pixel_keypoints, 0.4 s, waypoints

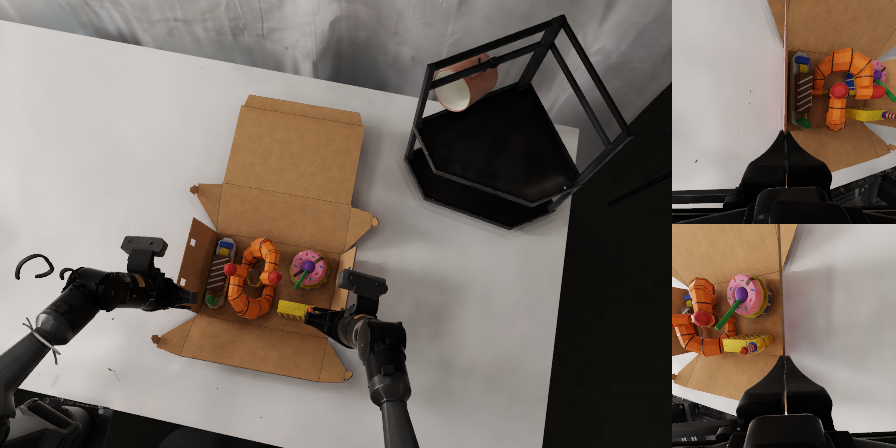R 11 177 1179, -25 4 97, 94 25 23, 3. L -290 125 1194, 33 13 94, 94 8 -34, 2. Camera 1272, 0 -28 -96

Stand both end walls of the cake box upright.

R499651492491644498500647494 L324605488354607496346605492
